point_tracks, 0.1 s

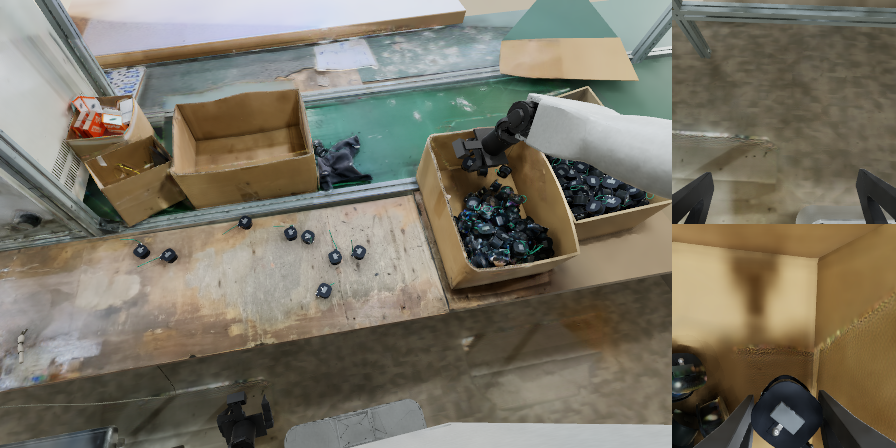R 365 -166 906, -24 31 92, -21 -94 26, 38. L -244 502 928, -14 -21 97, 98 -19 10, 89. Base. Head -12 58. Camera 837, -1 -51 -86
0: (500.1, 139.3, 0.796)
1: (473.0, 172.8, 0.899)
2: (466.3, 153.7, 0.914)
10: (243.0, 439.8, 0.812)
11: (268.0, 398.9, 0.934)
12: (229.0, 408.3, 0.923)
base: (0.000, 0.000, 0.000)
head: (-0.211, 1.017)

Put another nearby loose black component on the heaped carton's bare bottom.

0: (500.6, 138.2, 0.816)
1: (471.3, 164.3, 0.925)
2: (469.2, 157.8, 0.930)
10: (243.0, 439.8, 0.812)
11: (268.0, 398.9, 0.934)
12: (228.9, 408.4, 0.923)
